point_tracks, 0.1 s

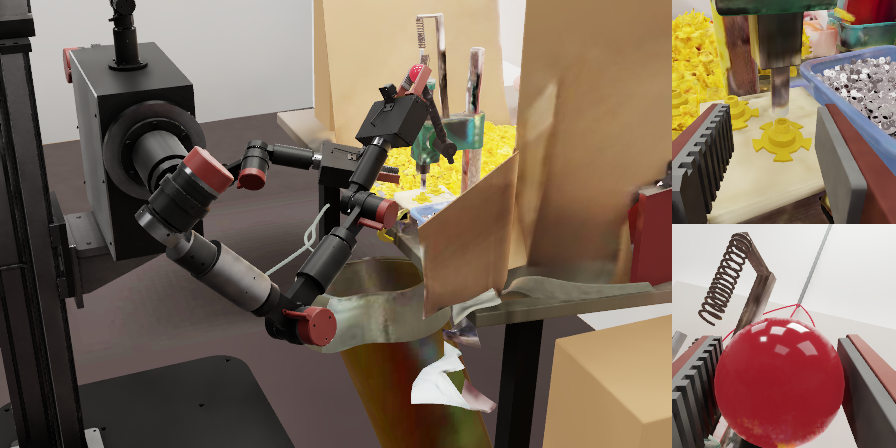R 159 -290 1804, 45 -85 26, 52 1 -85, 38. L 121 -105 1988, 98 17 9, 1 44 -90, 32. Base. Camera 876, 0 -90 -44
0: (391.3, 125.8, 1.772)
1: (409.3, 76.5, 1.828)
2: (427.2, 72.8, 1.779)
10: (337.6, 165.1, 1.977)
11: (393.5, 179.6, 1.964)
12: (392.0, 170.1, 2.011)
base: (0.000, 0.000, 0.000)

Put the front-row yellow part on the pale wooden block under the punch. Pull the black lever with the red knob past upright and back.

0: (394.0, 121.0, 1.770)
1: (415.7, 73.4, 1.825)
2: (430.6, 70.8, 1.786)
10: (337.6, 165.1, 1.977)
11: (393.5, 179.7, 1.964)
12: (392.0, 170.0, 2.012)
